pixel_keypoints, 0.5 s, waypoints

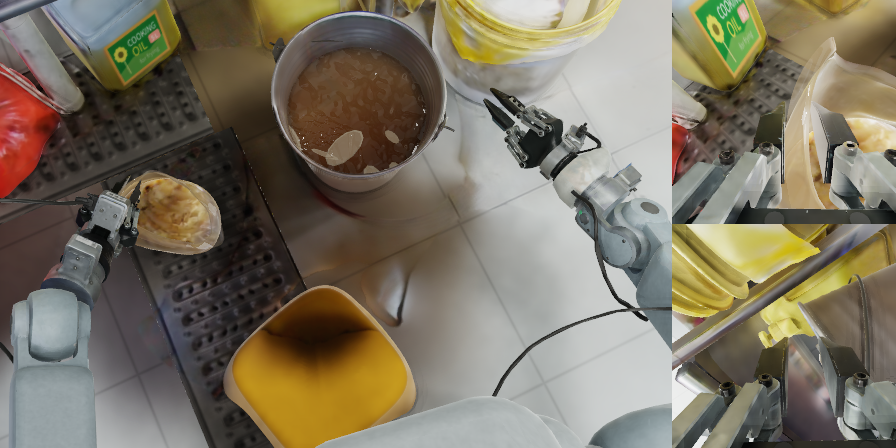R 240 -191 1278, -64 -70 32, -32 62 71, 22. L -317 -65 1305, 19 -67 72, 91 39 13, 17. Camera 1437, 0 -26 -97

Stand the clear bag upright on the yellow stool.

R712392500663297499648330501 L263512458304436460291427462
